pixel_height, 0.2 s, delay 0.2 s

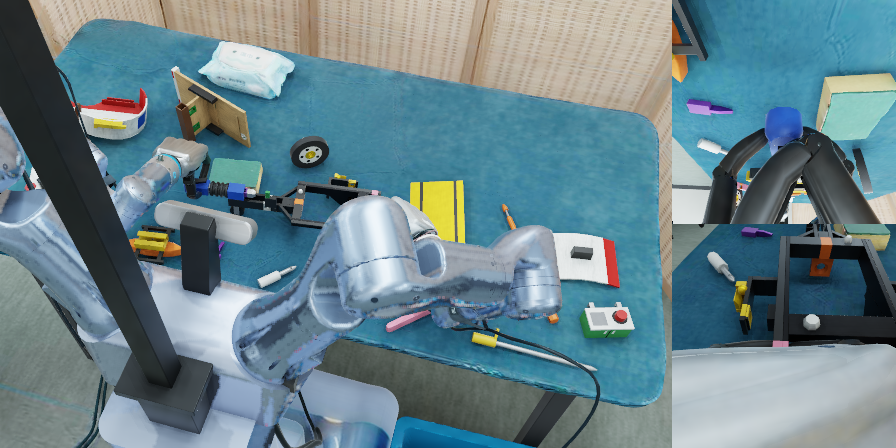R 67 1023 735, -89 45 7, 8 0 100, 4, tips -3 101 102, -23 107 135, -25 80 84, -39 82 69, -57 80 62. L -248 987 814, 47 88 -8, 14 1 99, 23, tips 25 94 112, 55 113 139, 46 80 85, 53 84 62, 67 80 48. Camera 1058, 1 80 59, 100 -1 0

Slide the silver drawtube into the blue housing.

R366234035500500500496t500500500i500500500 L206188071500500500477t500500500i500499500
